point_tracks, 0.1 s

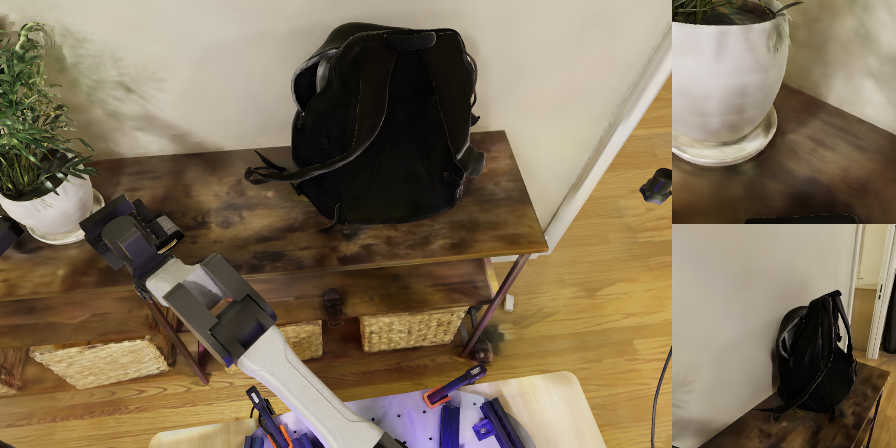R -423 21 1093, -56 -46 69, 77 -59 23, 70. Camera 999, 1 -54 -84
0: (149.4, 264.2, 1.010)
1: (111.9, 247.4, 1.082)
2: (149.6, 221.4, 1.103)

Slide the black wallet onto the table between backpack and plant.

0: (156.4, 273.7, 1.031)
1: (123.1, 259.9, 1.112)
2: (158.1, 231.9, 1.127)
